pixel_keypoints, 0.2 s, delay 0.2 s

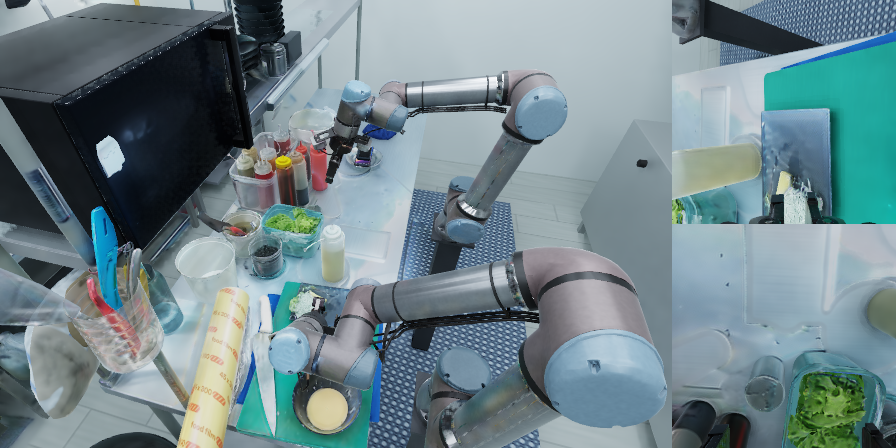R -16 -165 1257, -25 67 70, -22 66 -72, 87. L -38 244 970, 15 5 99, -14 99 -3, 16. Camera 1023, 0 -74 -68

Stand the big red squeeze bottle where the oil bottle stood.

R499344600496374594486398597 L476656500484653500486628500
